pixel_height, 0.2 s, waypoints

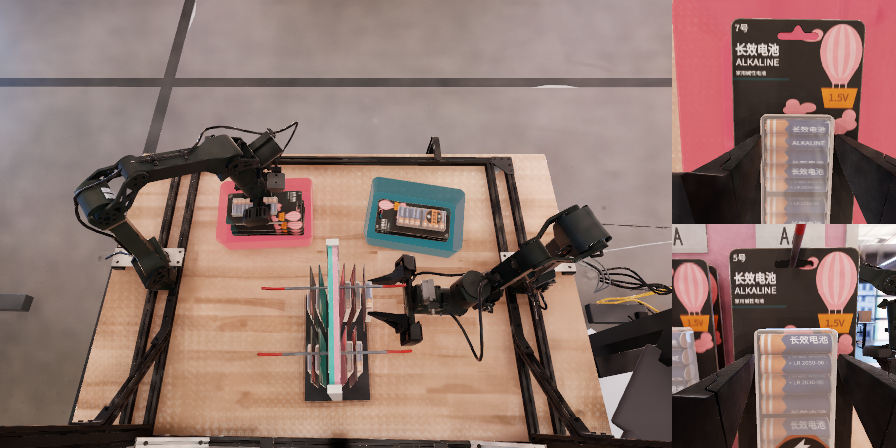R 63 805 212, -98 -21 0, -1 0 100, 57. L -190 933 495, 22 97 0, 5 -1 -100, 50. Camera 1026, -1 91 42, 100 1 0

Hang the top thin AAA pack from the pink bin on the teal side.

R373298223500500500522 L267205104502500498458
